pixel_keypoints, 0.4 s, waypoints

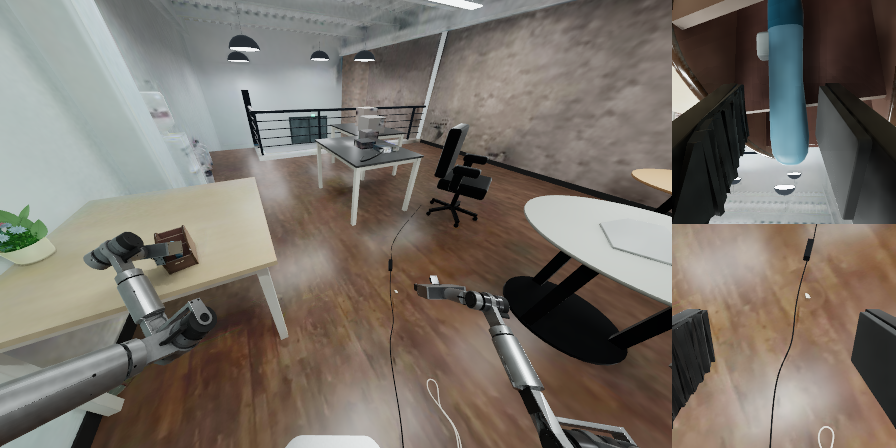R 397 282 835, -1 20 98, 100 0 1, 72. L -649 94 747, -24 2 97, -96 13 -24, 35. Base. Camera 631, 1 -80 -60

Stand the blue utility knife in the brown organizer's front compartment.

R603600500578594500599594500 L315541491330537494343534491 B500500500
